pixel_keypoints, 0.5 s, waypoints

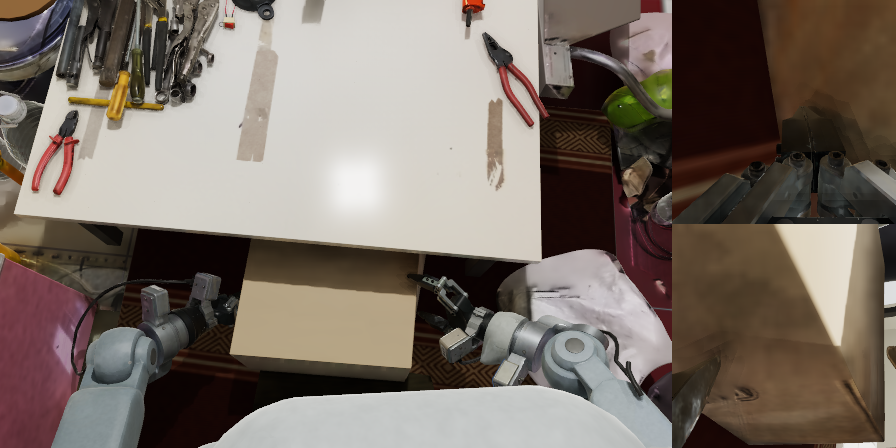R 137 126 1050, -75 -30 59, -25 -70 -67, 101. L -155 131 1135, 61 -27 75, 79 15 -59, 0. Camera 901, 0 -31 -95

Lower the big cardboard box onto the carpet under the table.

R632634500577625499567562498 L380627501432595498425592499
